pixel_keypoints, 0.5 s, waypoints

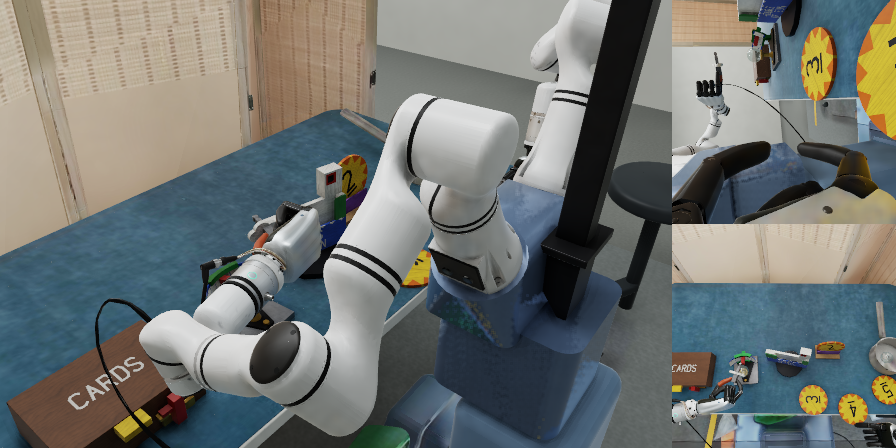R 316 -28 1233, -80 51 -30, 22 73 64, 24, tips 2 94 119, -11 118 154, -18 81 95, -35 85 84, -51 84 72. L -99 18 965, -44 -10 89, 87 -30 39, 15, tips 0 94 119, 20 110 154, 26 76 99, 42 76 86, 54 81 69. Camera 762, 0 -84 -55

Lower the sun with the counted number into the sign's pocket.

R732513503675504539673534537t500500499i500499500 L467532500444514497432520503t500500500i500499500
